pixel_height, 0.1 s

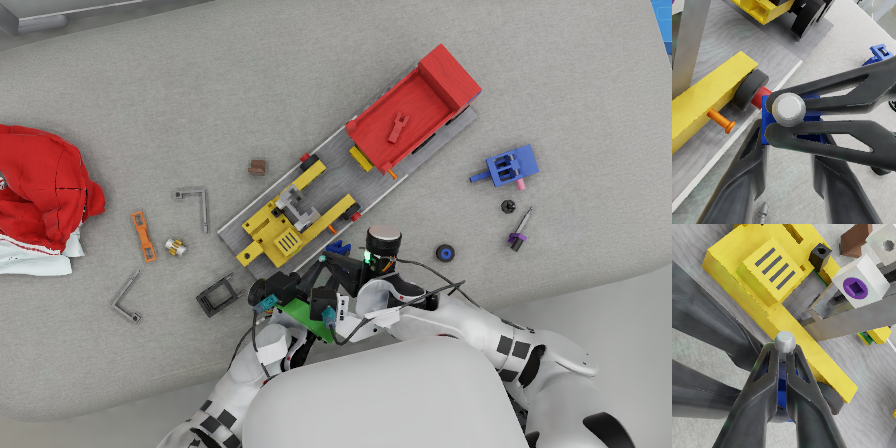R -3 928 37, -63 64 44, 10 -49 86, 5. L 7 954 43, 49 18 85, 81 -46 -37, 19. Camera 1023, 1 100 9, 100 -1 0

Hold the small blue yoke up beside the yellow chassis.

R328260095500500500495 L335256069500500500481
